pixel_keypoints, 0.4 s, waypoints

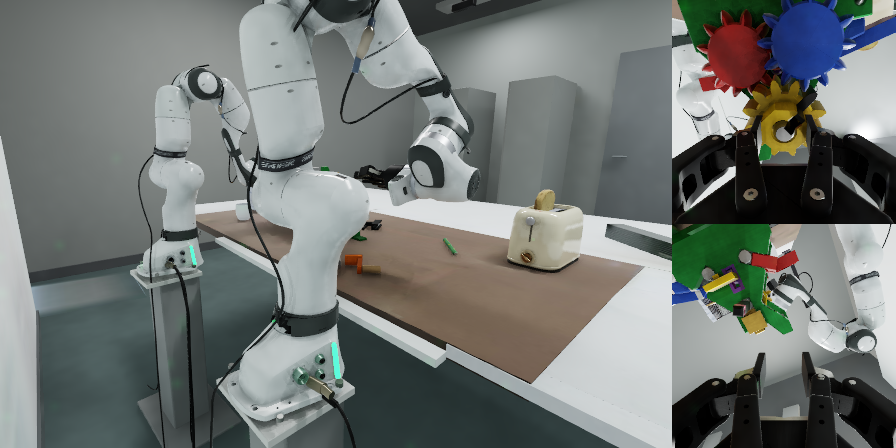R 76 -137 1009, -67 -14 73, -69 -26 -68, 36. L -109 -150 1312, 61 16 -78, 78 -31 54, 43. Camera 327, 0 -98 -22

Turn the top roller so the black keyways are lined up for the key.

R555458554533459554519444553 L457438492474441483470443500
